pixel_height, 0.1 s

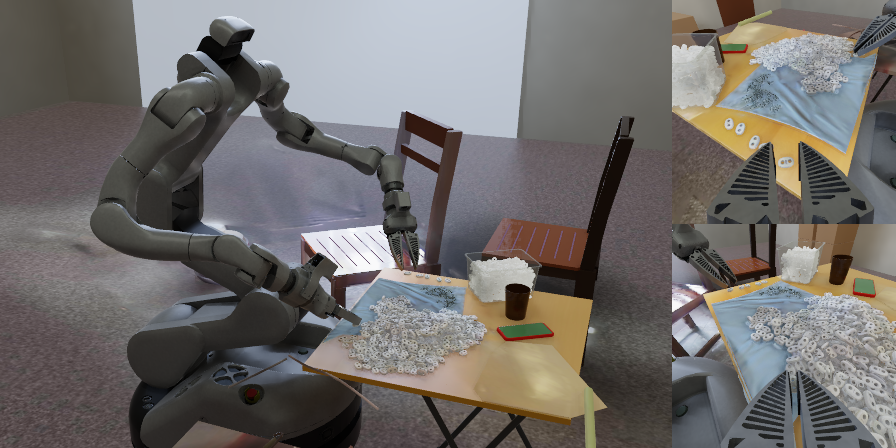R 46 820 1559, 66 62 43, 55 -1 -83, 9. L 213 822 1903, 13 67 -73, -98 0 -18, 33. Base. Camera 854, 0 34 94, 100 0 0

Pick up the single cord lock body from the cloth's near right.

R355316042500500500497 L408265032500500500502 B500500500
